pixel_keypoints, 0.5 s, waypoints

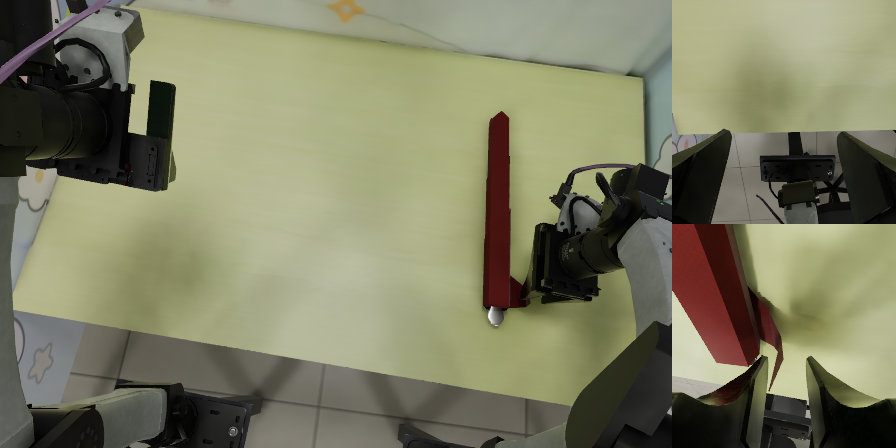R 307 105 764, -18 26 95, 97 22 12, 31. L -224 -69 541, 10 -16 98, 98 19 -7, 87. Camera 802, 0 -31 -95

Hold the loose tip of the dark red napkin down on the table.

R775586533691597503712606521 L224414500
